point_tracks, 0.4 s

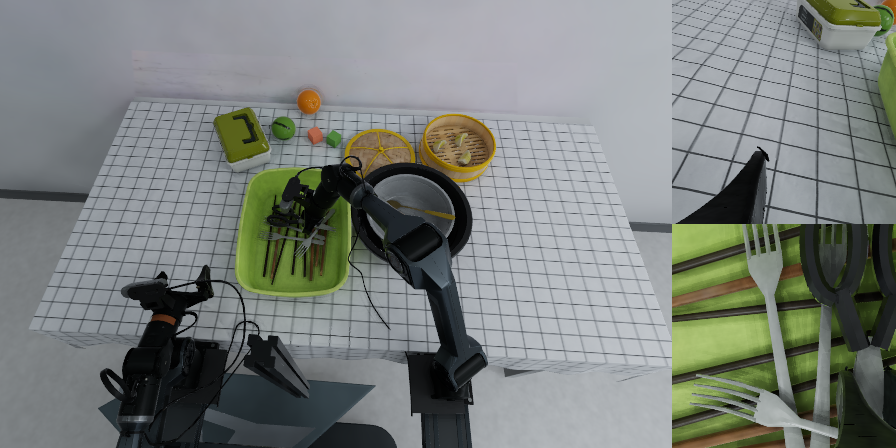R -78 -8 986, -35 43 83, 28 -80 53, 16. L -347 114 831, -2 -65 76, 98 -16 -11, 100. Camera 908, 1 -47 -88
0: (321.2, 199.6, 0.886)
1: (305.2, 226.5, 0.977)
2: (309.5, 216.1, 0.996)
10: (166.6, 318.3, 0.740)
11: (209.1, 270.2, 0.825)
12: (160.2, 277.8, 0.838)

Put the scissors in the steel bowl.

0: (322.1, 191.5, 0.849)
1: (305.3, 216.2, 0.945)
2: (307.7, 210.1, 0.955)
